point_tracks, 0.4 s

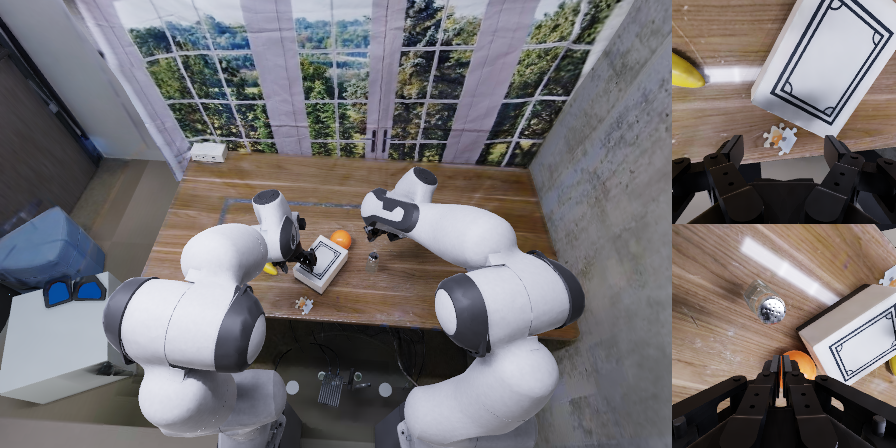R 118 41 1165, -33 50 80, -86 21 -48, 3. L -119 143 1130, 16 65 75, 98 -3 -18, 72. Camera 1156, 1 -55 -83
0: (388.9, 217.8, 1.069)
1: (375.3, 235.9, 1.171)
2: (369.5, 237.5, 1.160)
10: (288.2, 246.7, 1.040)
11: (312.3, 269.3, 1.122)
12: (284.2, 269.6, 1.138)

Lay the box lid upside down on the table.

0: (392.2, 228.1, 1.059)
1: (375.4, 244.3, 1.161)
2: (365.8, 242.8, 1.145)
10: (282.3, 230.4, 1.058)
11: (311.0, 251.5, 1.132)
12: (284.0, 261.8, 1.137)
